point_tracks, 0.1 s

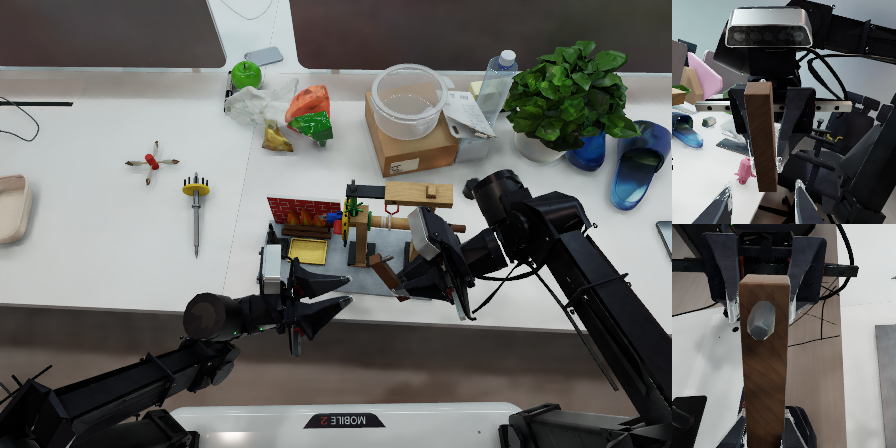R 93 87 626, -86 39 32, -4 -69 72, 16. L 11 94 618, 94 -29 -17, 7 67 -74, 31. Camera 863, -4 -48 -88
0: (481.8, 253.9, 0.588)
1: (402.5, 294.5, 0.613)
2: (398.8, 274.8, 0.639)
10: (266.2, 311.6, 0.638)
11: (345.2, 304.7, 0.599)
12: (342.2, 276.6, 0.637)

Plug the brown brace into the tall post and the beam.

0: (475.9, 254.0, 0.588)
1: (395.2, 289.7, 0.615)
2: (393.1, 278.7, 0.629)
10: (266.2, 311.7, 0.638)
11: (345.3, 305.1, 0.599)
12: (342.2, 276.3, 0.637)
